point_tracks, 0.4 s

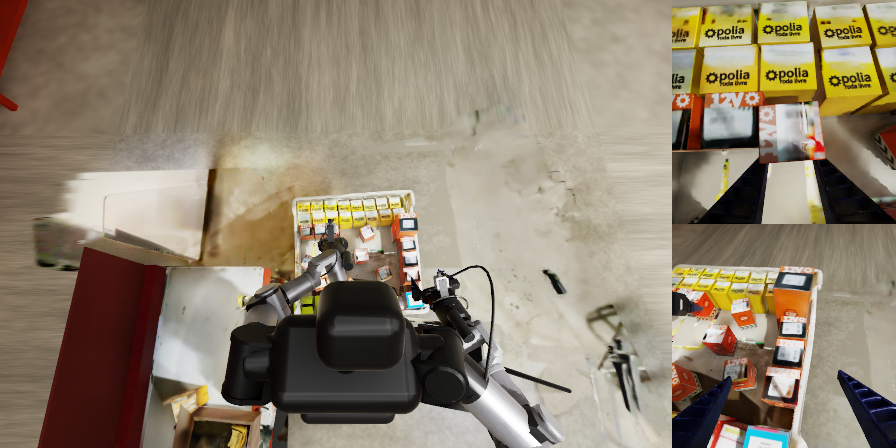R 329 188 1186, -24 -58 78, 96 -26 10, 103. L -13 58 1420, -2 -38 93, 100 -6 -1, 44. Camera 1450, -1 -30 -95
0: (442.1, 300.2, 1.093)
1: (410.1, 279.9, 1.180)
2: (441.6, 270.6, 1.192)
10: (333.3, 249.5, 1.309)
11: (340.3, 236.7, 1.419)
12: (325.7, 237.6, 1.420)

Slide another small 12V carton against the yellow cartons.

10: (324.8, 250.7, 1.309)
11: (331.1, 238.0, 1.421)
12: (318.9, 238.7, 1.420)
